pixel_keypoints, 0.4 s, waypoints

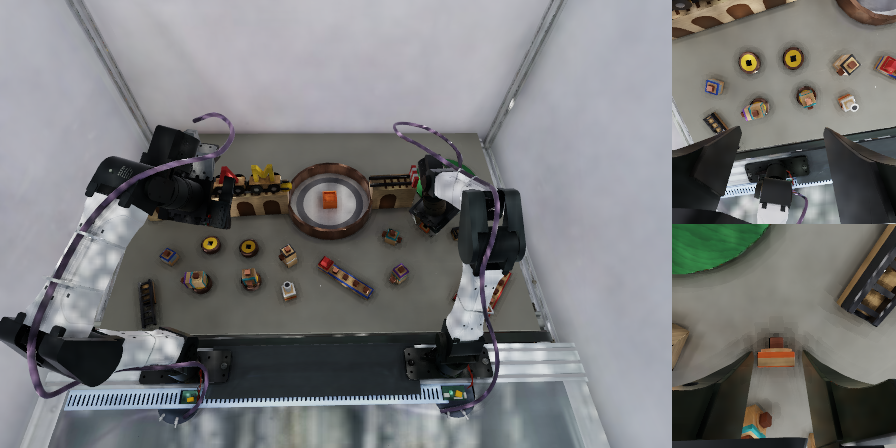R 266 5 1054, 27 32 91, 65 64 -42, 50. L -271 -14 759, 9 6 99, 98 16 -9, 84. Camera 902, 2 -54 -84

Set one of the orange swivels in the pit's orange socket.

R588480499584492497598511501
